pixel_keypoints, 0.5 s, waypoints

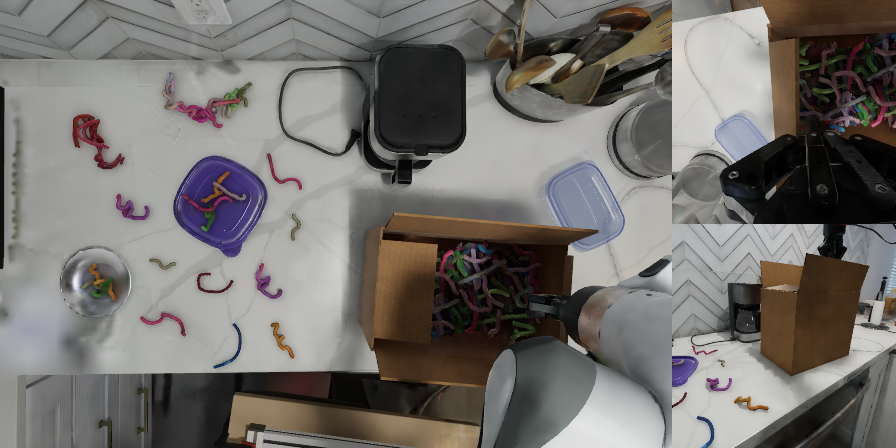R 307 111 659, 9 3 100, -99 -12 9, 0. Camera 967, 3 -3 -100

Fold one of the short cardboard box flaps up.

R809634501757615503740613498
